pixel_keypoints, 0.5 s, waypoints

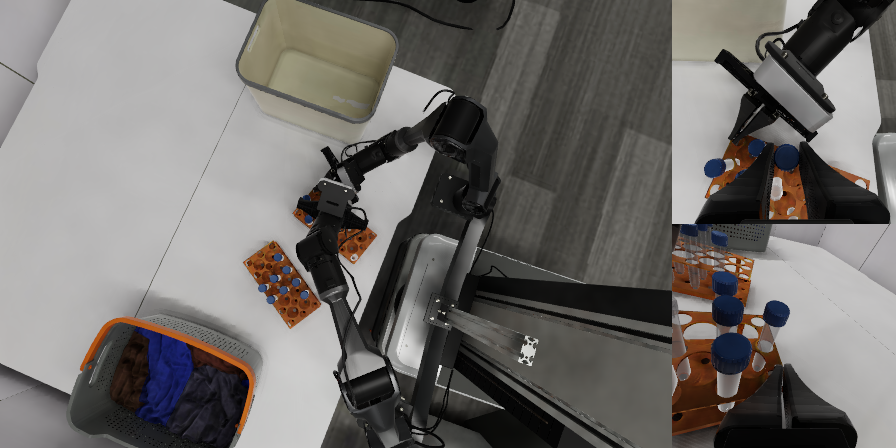R -47 -98 981, -84 43 34, -51 -84 -19, 0. L 6 -56 883, 18 -46 87, 95 33 -2, 20. Camera 1033, 1 -12 -99

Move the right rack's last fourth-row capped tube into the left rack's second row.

R521415507486452510483442511 L482532381497491397485487396
